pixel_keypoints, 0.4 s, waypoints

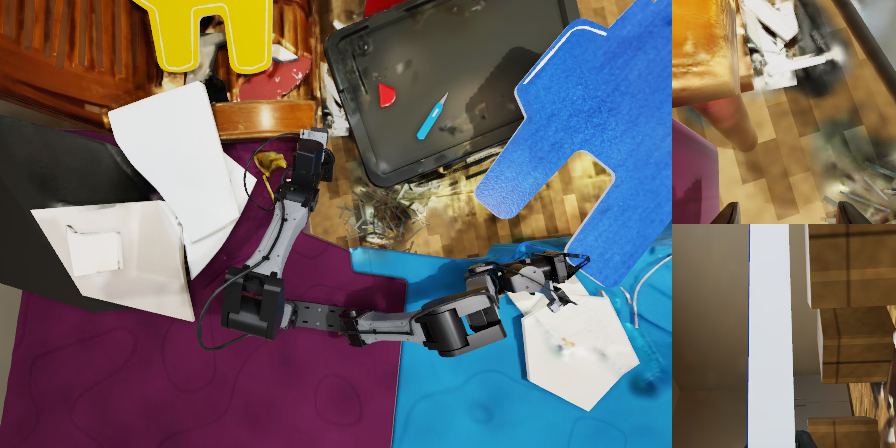R 591 87 775, 97 -22 -8, 9 1 100, 10. L -48 -189 881, 13 -58 81, 99 13 -7, 32. Camera 951, -5 -6 -100

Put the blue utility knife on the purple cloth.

R693569500747555507741553494 L493402482514373474492365475
